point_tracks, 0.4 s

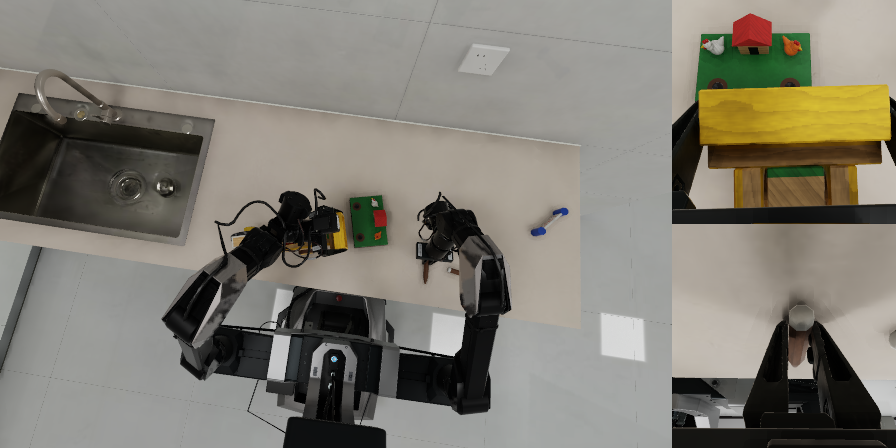R 284 119 925, -3 51 86, 99 11 -3, 13. L 9 20 797, 81 2 59, 11 98 -19, 95. Camera 950, -1 -19 -98
0: (440.3, 245.3, 0.821)
1: (422.1, 261.8, 0.925)
2: (432.9, 263.1, 0.924)
10: (299.8, 230.9, 0.726)
11: (341.6, 252.8, 0.787)
12: (336.8, 210.4, 0.808)

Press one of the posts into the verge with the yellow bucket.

0: (440.4, 245.2, 0.821)
1: (424.3, 262.0, 0.925)
2: (430.8, 262.8, 0.924)
10: (317.6, 230.3, 0.724)
11: (357.2, 245.0, 0.788)
12: (354.2, 217.6, 0.801)
